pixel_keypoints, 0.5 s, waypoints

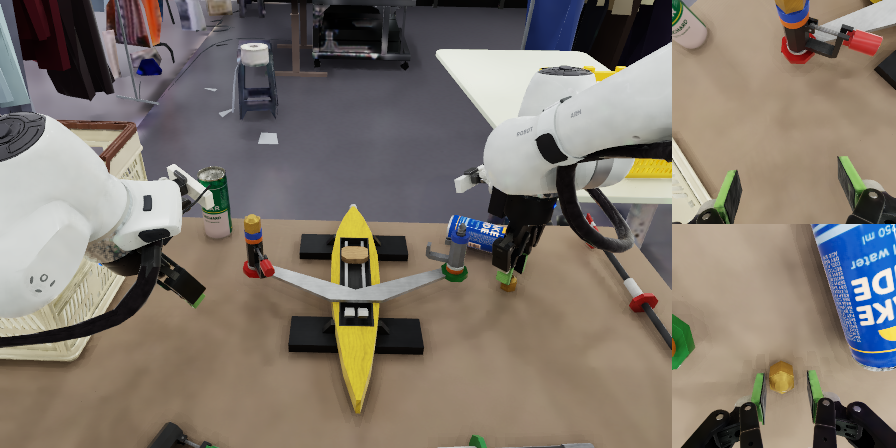R 300 80 876, -2 82 57, 72 -38 58, 42. L -234 88 740, 16 48 86, 82 42 -38, 88. Camera 585, 2 -83 -56

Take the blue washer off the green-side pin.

R683349378656468388678450386
